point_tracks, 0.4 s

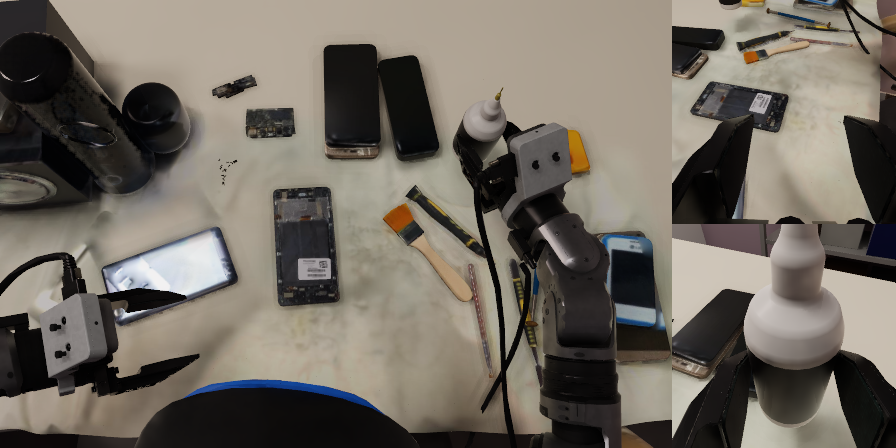R 156 -94 647, -37 -78 51, 92 -37 11, 44. L -140 94 545, 88 -13 46, 28 92 -27, 50. Camera 703, 0 -27 -96
0: (544.4, 223.1, 0.586)
1: (455.9, 146.2, 0.643)
2: (509.3, 124.9, 0.650)
10: (31.3, 360.5, 0.489)
11: (188.2, 367.8, 0.535)
12: (171.6, 291.7, 0.554)

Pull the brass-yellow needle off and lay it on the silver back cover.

0: (544.9, 222.7, 0.585)
1: (474.7, 138.0, 0.644)
2: (491.8, 131.2, 0.646)
10: (31.3, 360.4, 0.489)
11: (188.1, 367.1, 0.535)
12: (171.8, 292.1, 0.554)
